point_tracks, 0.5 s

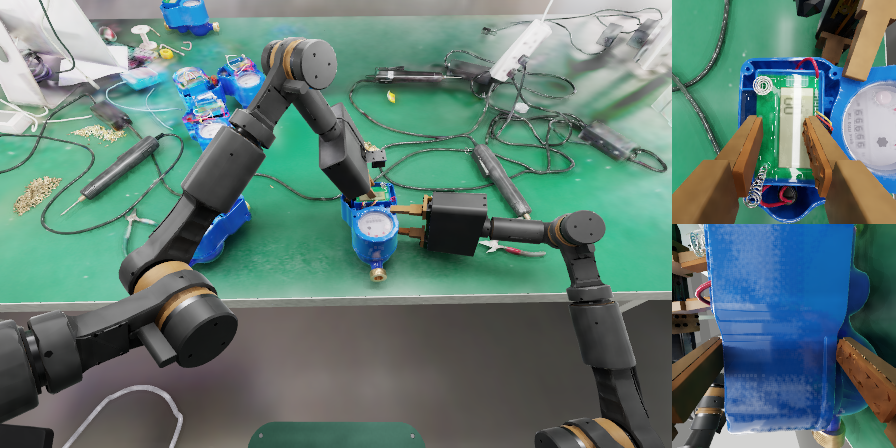R 120 -7 624, -96 -9 27, 16 60 79, 59. L 65 -71 615, 49 50 71, 4 81 -59, 22. Base. Head 0 55. Camera 587, 0 -57 -82
0: (463.3, 226.0, 0.592)
1: (397.4, 207.6, 0.593)
2: (398.0, 232.1, 0.655)
10: (339.7, 144.9, 0.530)
11: (370.8, 195.5, 0.603)
12: (368.6, 179.3, 0.628)
base: (0.000, 0.000, 0.000)
head: (0.000, 0.958)

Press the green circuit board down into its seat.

0: (463.3, 226.1, 0.592)
1: (397.6, 214.6, 0.609)
2: (397.8, 226.2, 0.639)
10: (337.1, 134.1, 0.512)
11: (369.9, 196.0, 0.574)
12: (365.8, 164.1, 0.623)
head: (0.000, 0.955)
